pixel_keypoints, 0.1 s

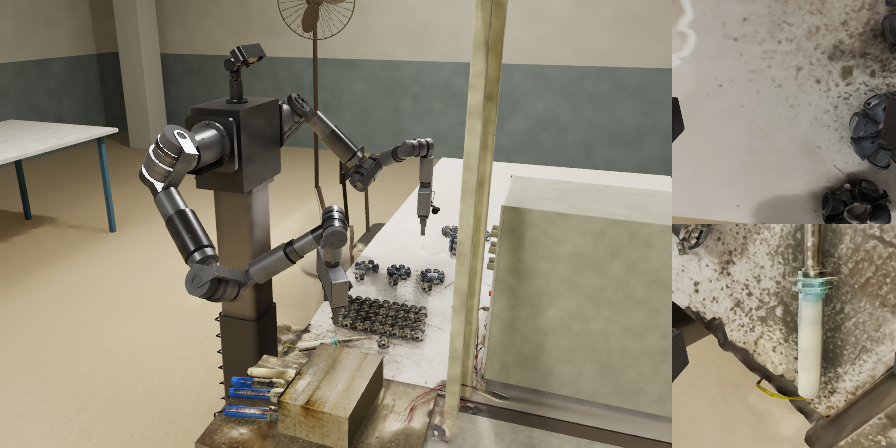R -13 226 1603, -2 81 58, 27 57 -78, 80. L 317 14 2157, 1 94 34, -20 34 -92, 79. Camera 874, 0 -94 -34

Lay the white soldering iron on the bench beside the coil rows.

done
